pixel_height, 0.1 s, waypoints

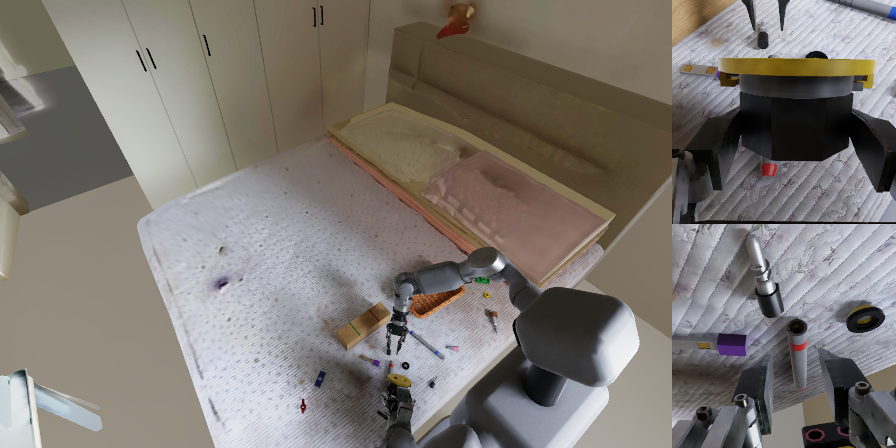R 239 1441 628, -16 78 -60, 97 1 -24, 33. L 232 1377 458, 14 62 77, 97 7 -24, 64. Camera 1495, 0 73 69, 100 0 0

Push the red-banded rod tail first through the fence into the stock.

R392352053500500500501 L398389118502501500480
